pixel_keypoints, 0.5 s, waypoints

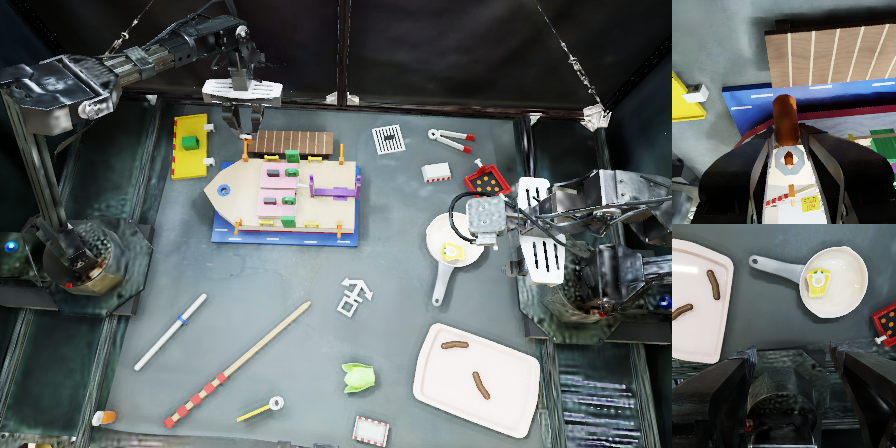R 267 40 696, -17 33 93, 5 -94 34, 57. L -187 -187 932, -2 66 75, 100 6 -3, 18. Camera 899, 0 -35 -94

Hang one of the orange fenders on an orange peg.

R715501500670576498666502501 L404296501418373500406372500
